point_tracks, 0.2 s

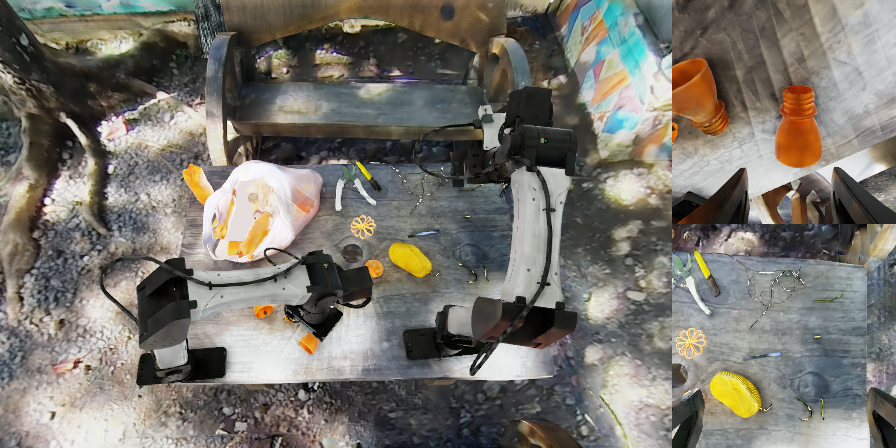R 287 -107 767, -1 -1 100, 100 -8 1, 98. L -54 224 842, -11 56 82, 80 54 -26, 50. Camera 937, -1 -47 -88
0: (505.4, 161.9, 0.647)
1: (449.1, 173.0, 0.766)
2: (507.3, 168.7, 0.767)
10: (315.6, 304.1, 0.744)
11: (324.3, 335.0, 0.833)
12: (299.7, 315.7, 0.851)

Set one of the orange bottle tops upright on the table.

0: (505.4, 161.9, 0.647)
1: (449.1, 173.0, 0.766)
2: (507.4, 168.6, 0.767)
10: (330.3, 292.0, 0.778)
11: (331.3, 332.7, 0.848)
12: (307.3, 314.3, 0.868)
